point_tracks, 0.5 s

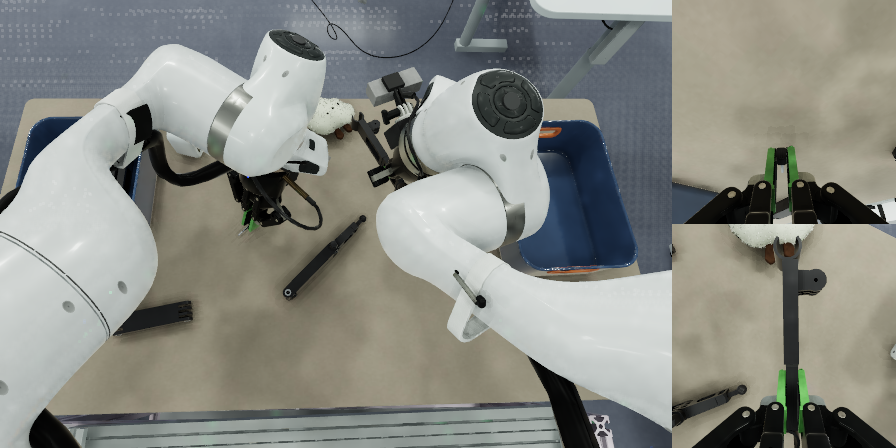R 97 -93 697, -18 1 98, 89 -42 17, 12. L -152 -6 719, -32 57 76, 71 67 -20, 12. Camera 717, 3 -33 -94
0: (417.8, 158.3, 0.579)
1: (383.5, 174.0, 0.695)
2: (399.3, 166.8, 0.700)
10: (263.4, 177.0, 0.628)
11: (257.5, 226.9, 0.716)
12: (245.4, 214.9, 0.723)

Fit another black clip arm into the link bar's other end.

0: (421.5, 140.7, 0.445)
1: (374.0, 178.0, 0.553)
2: (381.5, 167.5, 0.560)
10: (159.1, 180.6, 0.534)
11: (186.8, 241.0, 0.620)
12: (186.2, 231.3, 0.632)
